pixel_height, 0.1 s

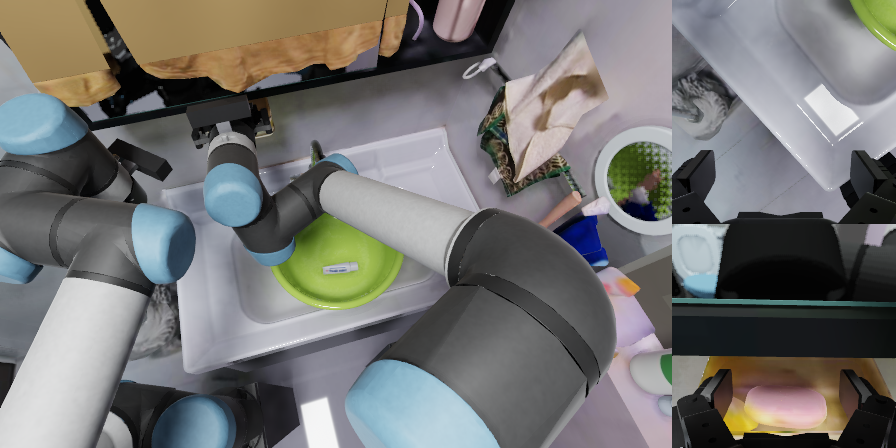R -200 529 492, -22 39 89, 97 -3 25, 68. L -325 582 259, -2 100 -1, 90 1 -43, 85. Camera 1011, 0 90 43, 100 0 0

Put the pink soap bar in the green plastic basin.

R233114480496500500499 L154235429
